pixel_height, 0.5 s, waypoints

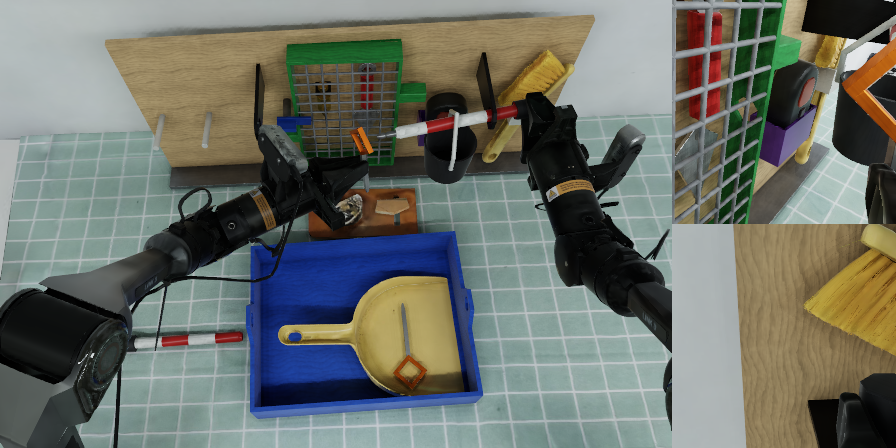R 235 618 471, -13 9 99, 1 100 -9, 24. L 2 663 417, 86 10 50, 51 -18 -84, 5. Camera 858, -4 89 45, 100 4 0

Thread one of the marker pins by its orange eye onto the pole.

R534110240500500500476 L372162199503501499495
